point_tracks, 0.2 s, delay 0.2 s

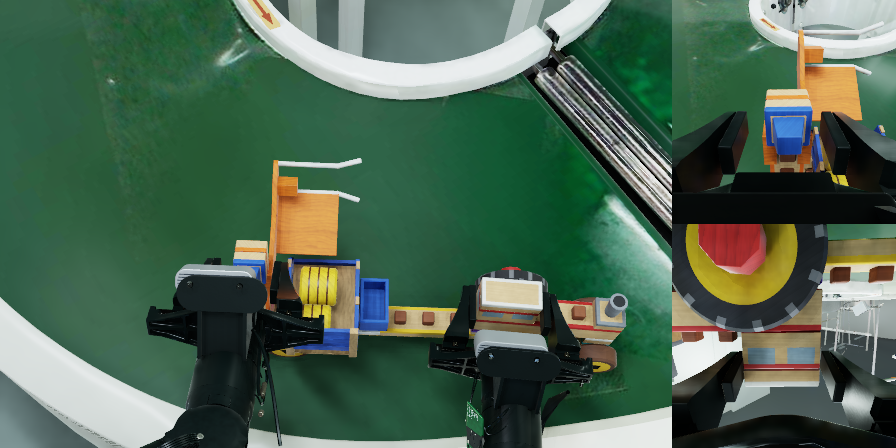R 184 77 958, 10 -79 61, -99 -9 3, 70. L -89 45 898, 5 -61 79, 100 5 -3, 53. Camera 1019, 0 -43 -90
0: (510.5, 397.9, 0.885)
1: (550.2, 300.3, 0.956)
2: (465.8, 292.1, 0.959)
10: (230.1, 355.6, 0.803)
11: (284.1, 270.7, 0.897)
12: (211.3, 266.8, 0.899)

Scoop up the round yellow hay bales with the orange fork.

0: (510.7, 397.8, 0.885)
1: (550.6, 300.1, 0.956)
2: (465.7, 291.8, 0.959)
10: (230.4, 353.1, 0.800)
11: (285.7, 266.6, 0.892)
12: (211.9, 262.5, 0.894)
